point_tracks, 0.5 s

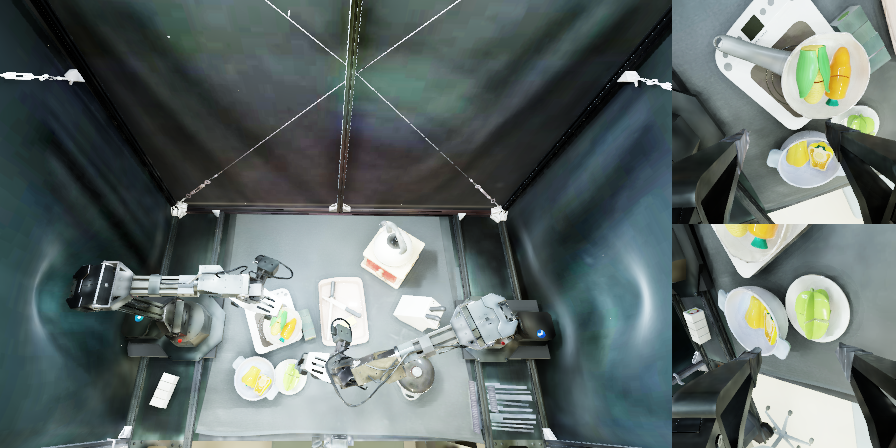R -79 399 1046, -60 22 77, 76 45 47, 58. L -217 239 1063, -1 42 91, 93 34 -15, 58. Camera 1250, 3 -45 -89
0: (333.4, 372.3, 0.954)
1: (295.9, 365.1, 1.028)
2: (318.4, 372.8, 1.064)
10: (250.1, 299.1, 0.954)
11: (271.0, 314.6, 1.057)
12: (246.1, 304.2, 1.069)

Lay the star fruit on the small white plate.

0: (334.7, 373.9, 0.944)
1: (296.1, 367.0, 1.016)
2: (318.9, 374.7, 1.053)
10: (250.0, 299.1, 0.954)
11: (271.1, 314.7, 1.057)
12: (245.9, 304.1, 1.069)
